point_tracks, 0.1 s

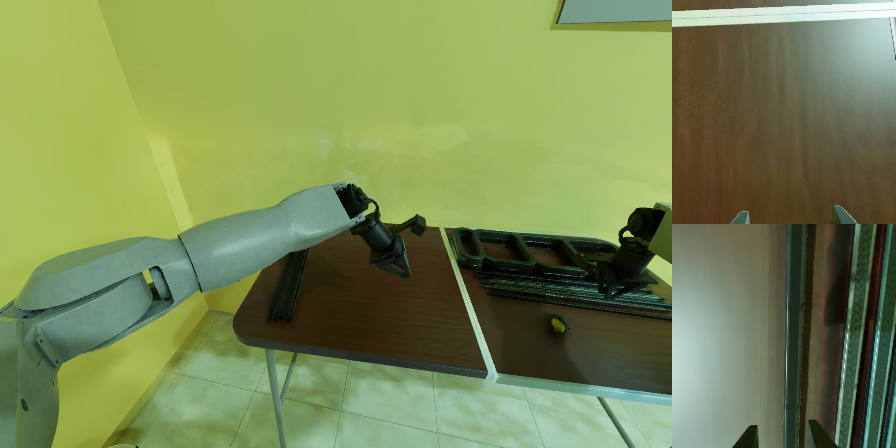R 697 178 698, 0 86 51, 20 -50 84, 19. L 161 107 634, 64 72 28, -20 50 -84, 30. Base. Camera 583, -1 -86 -52
0: (633.2, 256.1, 0.636)
1: (611.8, 298.8, 0.682)
2: (602.3, 288.0, 0.714)
10: (374.4, 233.4, 0.600)
11: (405.2, 277.0, 0.612)
12: (404.8, 263.2, 0.655)
base: (0.000, 0.000, 0.000)

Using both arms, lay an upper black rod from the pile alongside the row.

0: (645.3, 246.3, 0.608)
1: (622.4, 291.6, 0.653)
2: (611.7, 280.4, 0.687)
10: (374.3, 233.5, 0.600)
11: (405.2, 277.1, 0.612)
12: (404.7, 263.1, 0.655)
